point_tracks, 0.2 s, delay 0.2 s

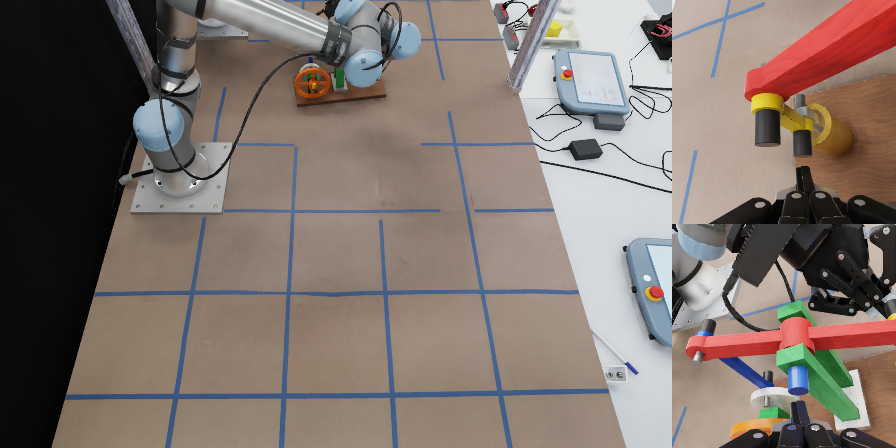R 19 -483 1254, -45 -24 86, 86 14 49, 1. L 88 -558 1391, 50 76 42, -86 37 36, 0. Camera 1018, 0 -51 -86
0: (364.4, 49.6, 1.151)
1: (339.7, 52.7, 1.249)
2: (345.9, 55.1, 1.259)
10: (345.0, 9.9, 1.340)
11: (361.0, 48.2, 1.395)
12: (366.6, 44.9, 1.387)

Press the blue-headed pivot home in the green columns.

0: (364.6, 49.0, 1.153)
1: (340.0, 52.0, 1.251)
2: (346.0, 54.4, 1.261)
10: (345.1, 9.9, 1.340)
11: (361.1, 48.1, 1.394)
12: (366.7, 44.9, 1.387)
